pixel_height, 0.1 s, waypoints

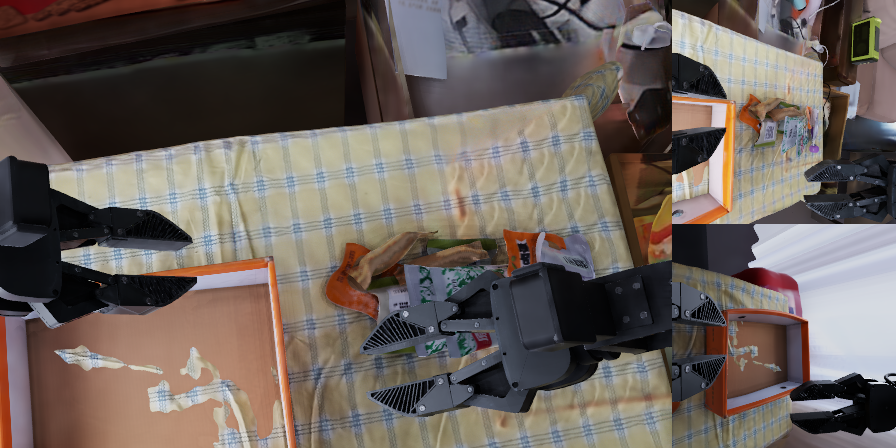R 35 738 95, -81 57 -13, -15 1 99, 30. L -127 748 174, 75 65 11, 15 -2 -99, 30. Camera 915, 0 96 27, 100 0 0

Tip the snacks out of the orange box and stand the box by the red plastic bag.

done
